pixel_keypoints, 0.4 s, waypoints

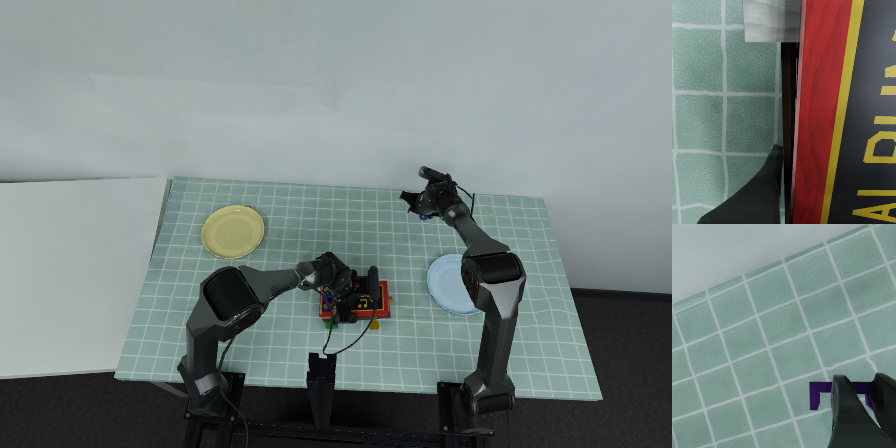R 242 -44 1132, -1 11 99, 91 41 -4, 16. L 37 207 1027, 19 49 85, -3 87 -49, 87. Camera 1025, 3 -53 -85

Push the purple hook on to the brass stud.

R606481447586491450593499451 L508599463528642470523589461
